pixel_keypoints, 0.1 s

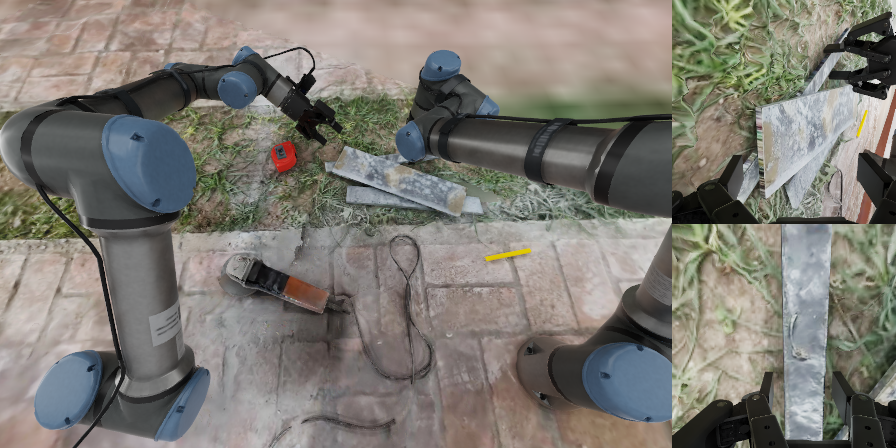R 234 -218 880, 2 41 91, 12 91 -41, 48. L -7 -258 834, 76 53 37, 51 -13 -85, 88. Camera 743, -2 -40 -92

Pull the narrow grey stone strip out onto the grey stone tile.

R583358503571388501575410505 L466332504507362504489383504
